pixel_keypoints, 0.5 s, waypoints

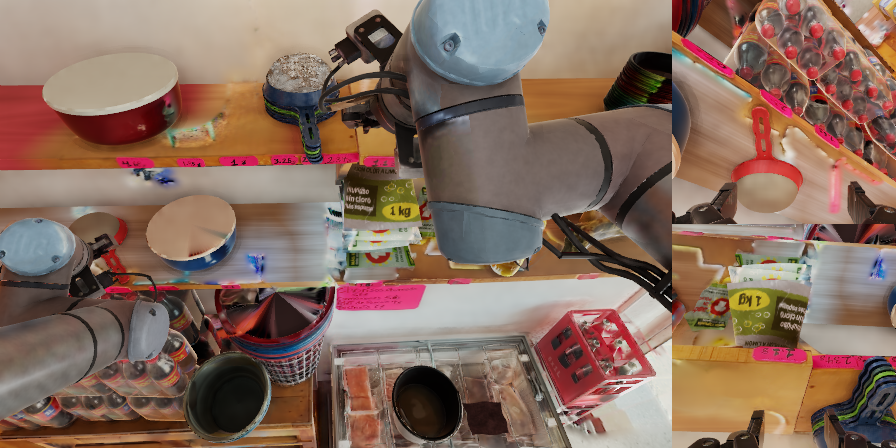R 71 -148 524, -6 -8 99, -100 5 -6, 50. L -527 80 737, -44 16 88, -74 49 -46, 87. Camera 744, 1 -68 -74

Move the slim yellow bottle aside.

R712496662693454611646455614 L230554479216581483269540481
